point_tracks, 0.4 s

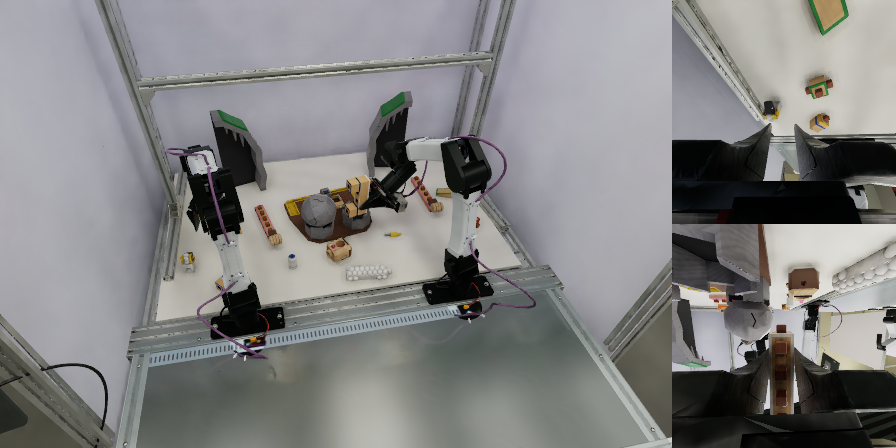R 76 -61 1301, -68 70 23, 42 63 -66, 31. L -400 11 1261, -16 66 74, 97 23 1, 34. Camera 999, 0 -73 -69
0: (387.6, 176.4, 1.273)
1: (356.7, 199.4, 1.318)
2: (364.2, 209.3, 1.284)
10: (200.5, 199.8, 1.173)
11: (212.3, 229.7, 1.262)
12: (194.9, 225.6, 1.261)

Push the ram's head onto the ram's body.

0: (387.6, 176.4, 1.273)
1: (358.9, 202.4, 1.308)
2: (361.8, 206.2, 1.295)
10: (183.6, 201.6, 1.194)
11: (199.6, 235.1, 1.265)
12: (181.9, 234.9, 1.263)
